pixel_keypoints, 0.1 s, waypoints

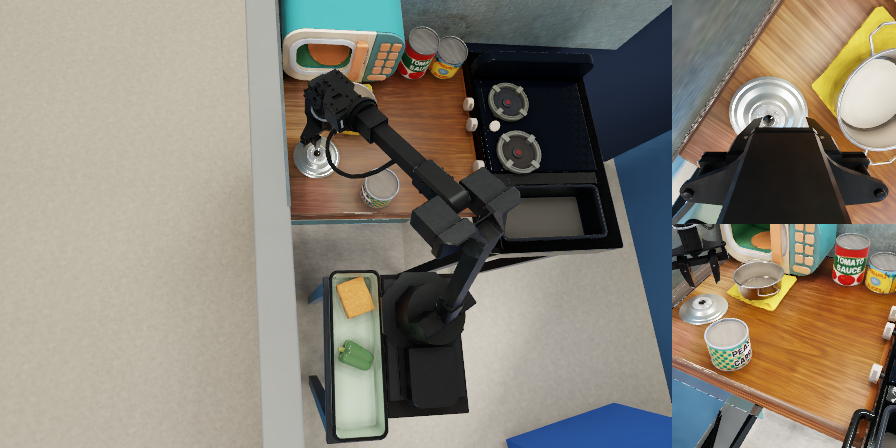R -25 -163 701, -9 20 98, 73 -66 20, 36. Camera 770, 13 -24 -96

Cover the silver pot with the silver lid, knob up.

R490330521473392515495367517
